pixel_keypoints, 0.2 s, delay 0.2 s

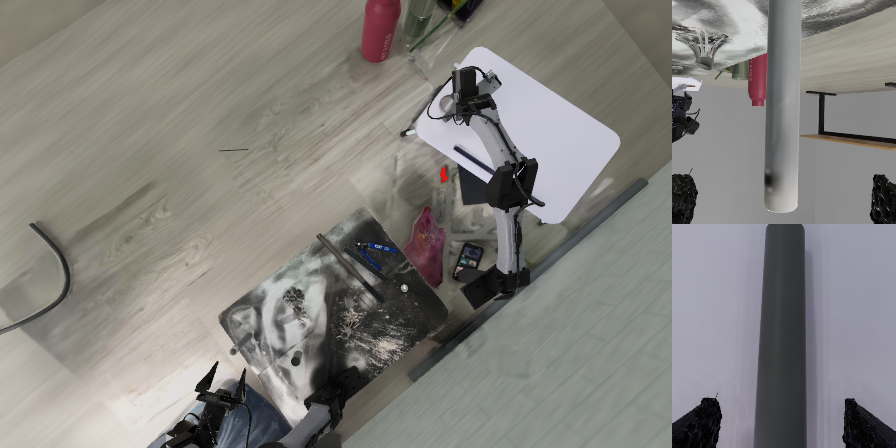R 460 -431 1089, 47 -46 75, 65 76 5, 58. L -294 404 895, 22 -83 51, -97 -24 3, 78. Camera 1330, 0 -7 -100

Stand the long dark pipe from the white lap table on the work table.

R629318512629296511641320511 L377790500
